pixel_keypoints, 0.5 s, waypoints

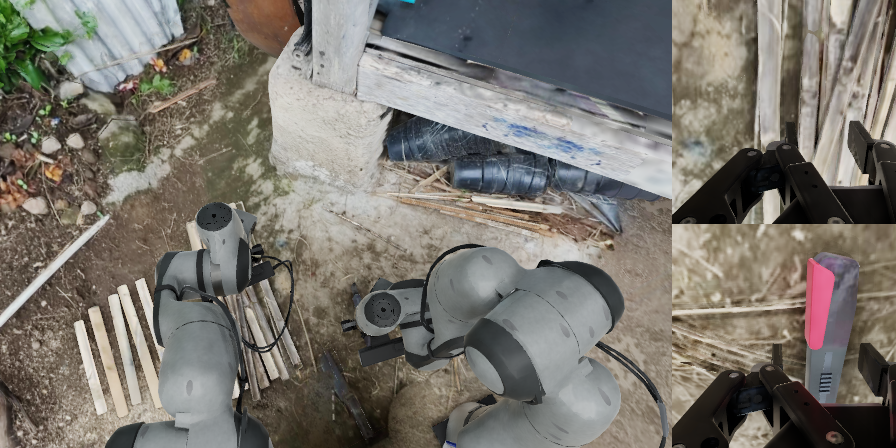R 78 254 1253, -4 26 96, -96 26 -11, 58. L -244 119 1231, -3 40 92, -90 38 -20, 41. Camera 1271, 0 -41 -91

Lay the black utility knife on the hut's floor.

R535640500543640500516650501 L418537557414567552432556551
